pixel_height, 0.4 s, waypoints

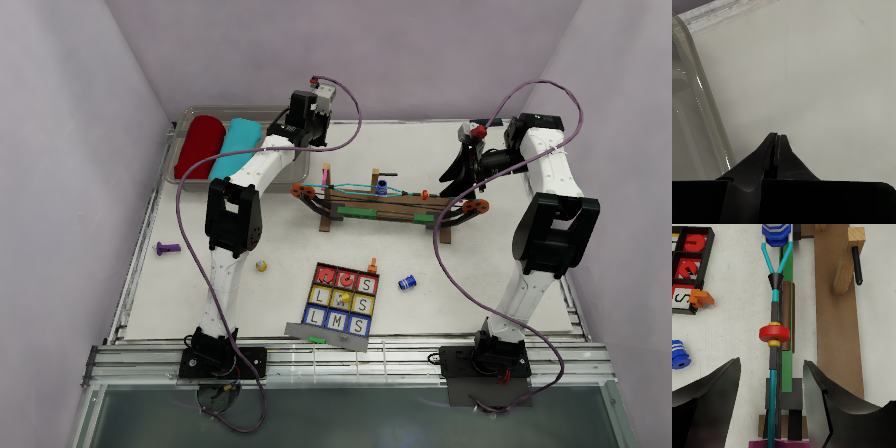R 243 733 535, -92 39 8, 13 10 99, 43. L -54 811 774, 32 55 77, 92 0 -38, 0. Camera 944, -2 86 51, 100 2 0

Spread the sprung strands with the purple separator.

R445184210500500500501 L322146093492500503500
